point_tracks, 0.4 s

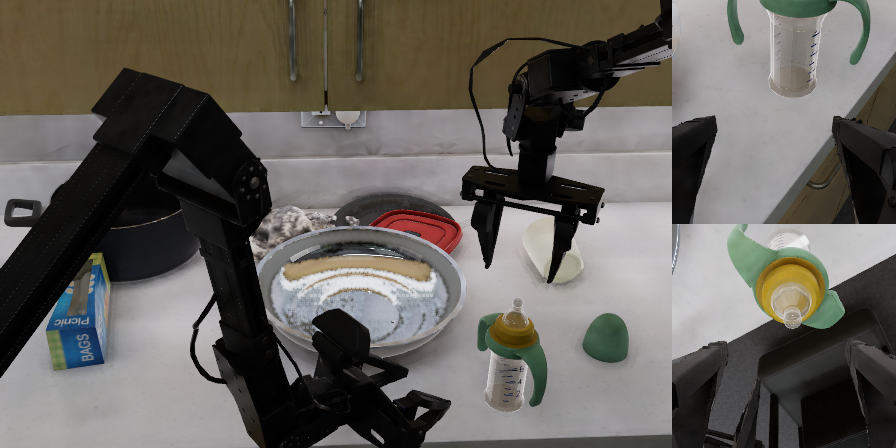R 214 47 863, 1 88 47, 89 20 -41, 65. L 97 189 855, 76 -6 65, 62 39 -68, 65. Camera 670, 0 -87 -49
0: (531.5, 169.5, 0.807)
1: (484.5, 256.3, 0.881)
2: (557.0, 272.8, 0.846)
10: (341.8, 412.0, 0.777)
11: (447.0, 409.3, 0.826)
12: (395.7, 369.2, 0.884)

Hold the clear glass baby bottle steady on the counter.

0: (530.8, 161.2, 0.803)
1: (483.3, 247.8, 0.878)
2: (555.9, 264.6, 0.844)
10: (345.0, 404.6, 0.775)
11: (450.9, 400.1, 0.823)
12: (399.1, 360.4, 0.881)
